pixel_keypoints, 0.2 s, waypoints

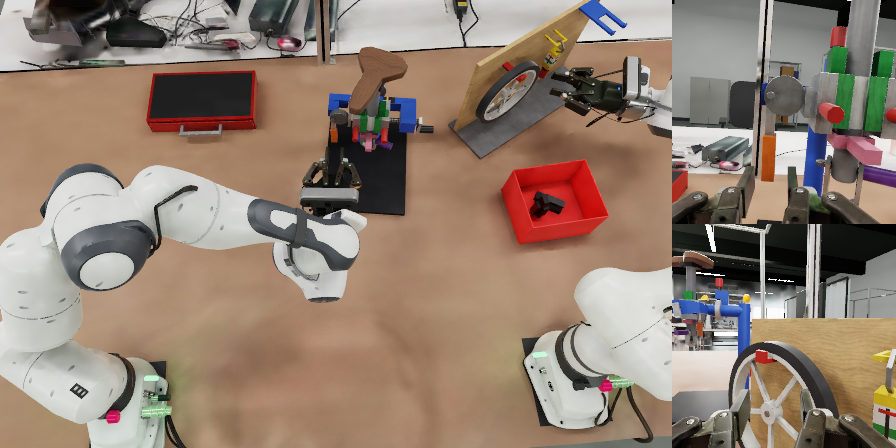R 570 -364 1312, -97 -25 3, 24 -91 34, 46. L -3 -165 1187, 8 -92 39, 99 4 -11, 31. Camera 1267, -1 -41 -91

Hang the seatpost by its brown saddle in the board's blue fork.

R747318459700314457703285455 L493462500507395501488395500
